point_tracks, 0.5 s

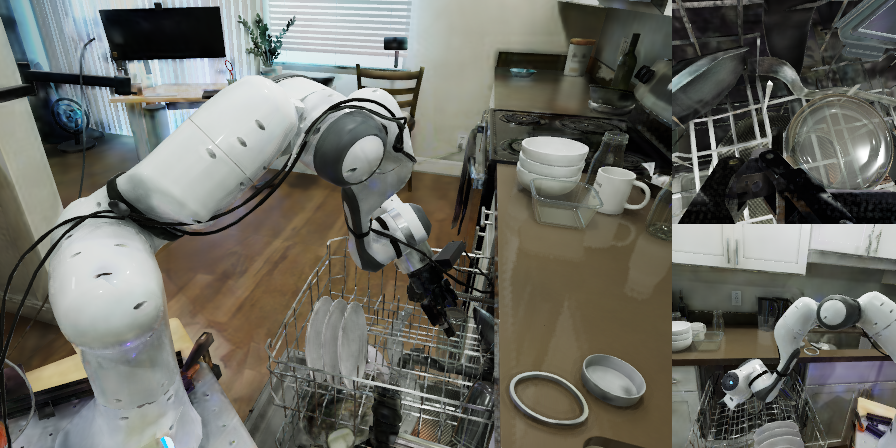R 282 243 1013, 50 86 -1, -49 27 -83, 69. Camera 493, 1 -88 -48
0: (429.5, 282.7, 1.014)
1: (460.0, 318.0, 1.050)
2: (450.1, 335.9, 0.976)

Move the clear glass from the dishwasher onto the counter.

0: (430.3, 267.3, 1.000)
1: (459.1, 307.3, 1.019)
2: (453.6, 316.6, 0.978)
